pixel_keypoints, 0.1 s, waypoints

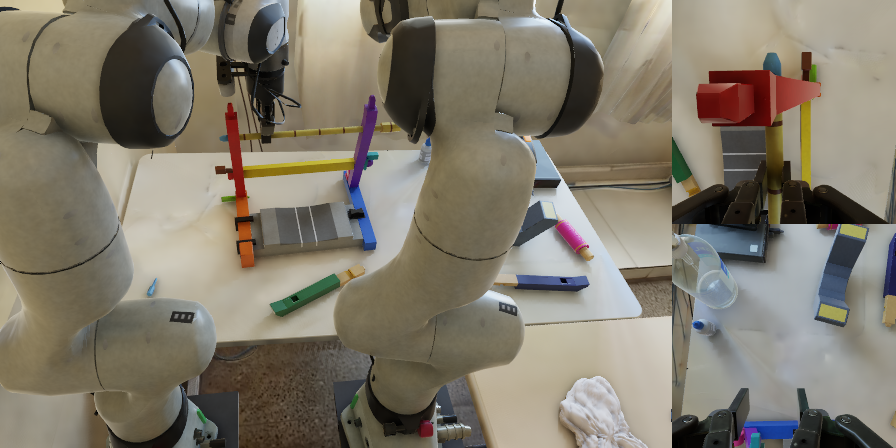R 215 -266 1073, 18 65 74, 18 72 -67, 43. L -153 -194 1045, -10 66 75, -18 -75 63, 15. Camera 922, 7 -67 -74

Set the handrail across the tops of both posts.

R593252501591313499599334503 L425297499427364495427373503
